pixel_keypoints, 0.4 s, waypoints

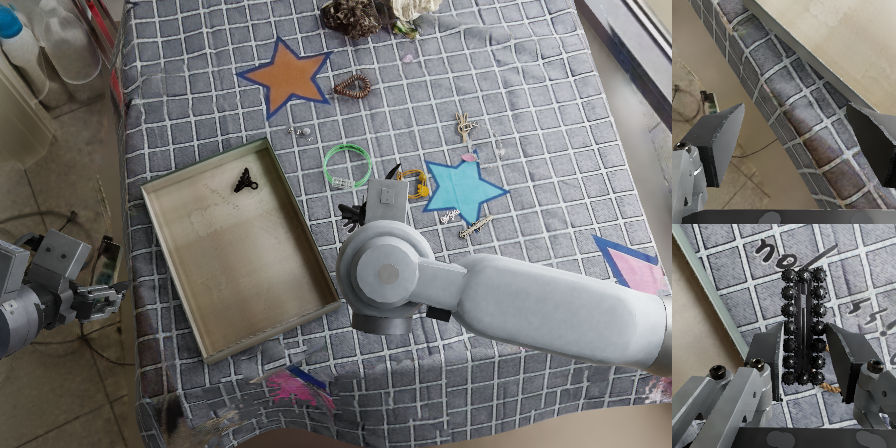R 51 46 924, 2 2 100, 100 9 -2, 29. L -307 68 885, 20 -16 97, 92 36 -14, 69. Camera 972, 0 -36 -93

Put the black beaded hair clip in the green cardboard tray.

R450576519451565516465567517 L215612500301595500240557500
